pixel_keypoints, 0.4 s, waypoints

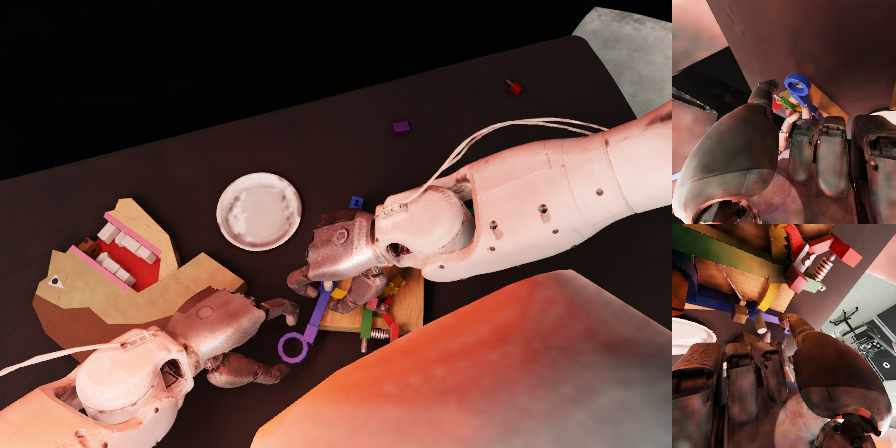R -17 103 741, -16 56 81, 86 48 -16, 23, tips -51 -77 196, -48 -107 196, -28 -77 96, -8 -81 89, 9 -88 81. L -74 162 717, 47 38 80, 14 -92 35, 53, tips -60 61 197, -57 125 198, -29 79 95, -10 81 92, 9 87 82. Camera 801, 0 -37 -93

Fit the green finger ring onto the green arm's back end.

R502540492474593494503619493i500501500m500500500 L386647491449635493439721491t500500500i500500500m500500500
